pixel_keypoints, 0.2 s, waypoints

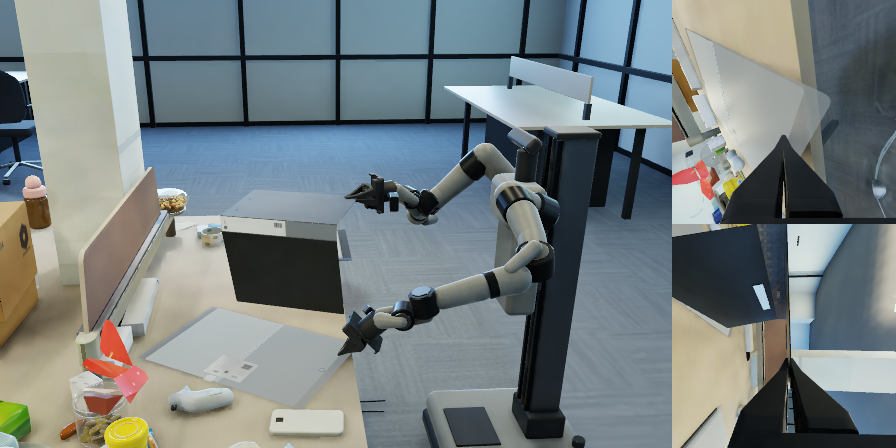R 36 -70 1674, -91 17 -38, -3 -93 -36, 2. L 14 316 1532, -67 64 38, 71 69 10, 0. Base. Camera 834, 0 -94 -34

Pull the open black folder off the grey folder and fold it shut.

R552451500513465499513458501 L540650501510697501504689501
